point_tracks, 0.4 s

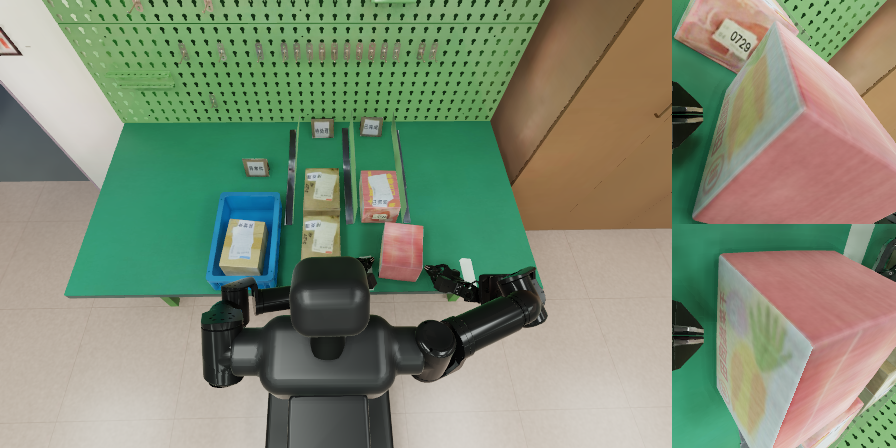R 353 168 1417, -54 -34 77, 36 -92 -15, 0. L 128 137 1426, 63 -42 66, 36 90 24, 0. Camera 1337, 1 -50 -86
0: (454.0, 282.9, 1.324)
1: (428.2, 270.7, 1.418)
2: (430.3, 265.9, 1.415)
10: (350.5, 276.1, 1.347)
11: (370.3, 262.2, 1.428)
12: (368.6, 257.6, 1.423)

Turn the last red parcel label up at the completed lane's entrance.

0: (452.9, 282.0, 1.329)
1: (427.4, 269.7, 1.424)
2: (429.6, 264.9, 1.420)
10: (350.6, 277.0, 1.355)
11: (370.3, 263.1, 1.435)
12: (368.6, 258.5, 1.430)
